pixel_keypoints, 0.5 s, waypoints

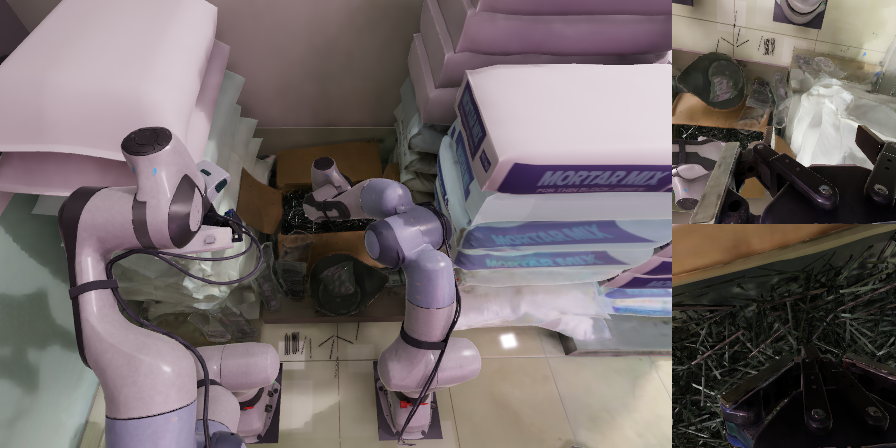R -43 -27 1440, -1 50 86, -99 -10 5, 2. L -281 41 802, -3 47 88, -98 15 -12, 88. Camera 1379, 2 -54 -84

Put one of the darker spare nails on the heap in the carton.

R489465497494491496485489497
